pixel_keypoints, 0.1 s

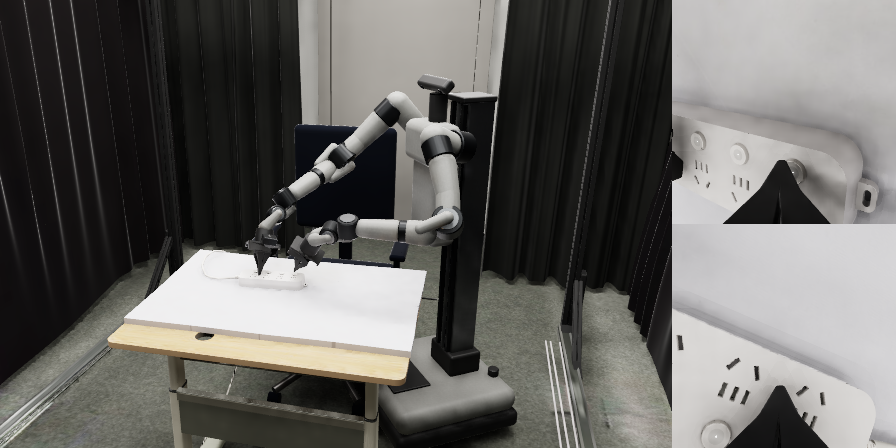R -238 149 1847, -10 97 -21, -94 -16 -30, 0. L -125 139 1853, -45 68 58, 85 52 5, 0. Camera 816, 0 -94 -34

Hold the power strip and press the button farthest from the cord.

R430517501428574502422573501 L477529500463569500458564500
